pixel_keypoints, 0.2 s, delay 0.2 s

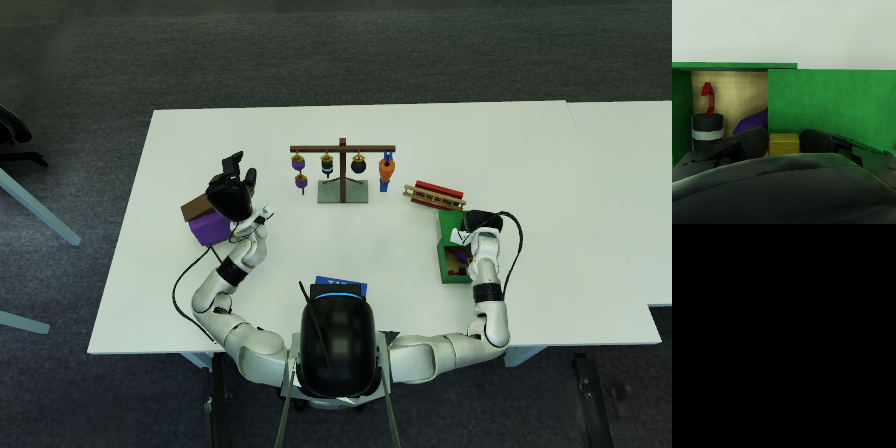R 339 39 1029, -19 46 87, -1 -88 47, 21, tips -28 73 127, -28 101 123, -56 44 53. L -197 -134 865, 27 -85 45, -24 -51 -82, 47, tips 27 55 123, 31 114 125, 53 41 49. Camera 995, -2 -48 -88

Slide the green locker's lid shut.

R658518476632556480631541475t500500500i500500500 L390477500405396504416422497t500499500i500500500
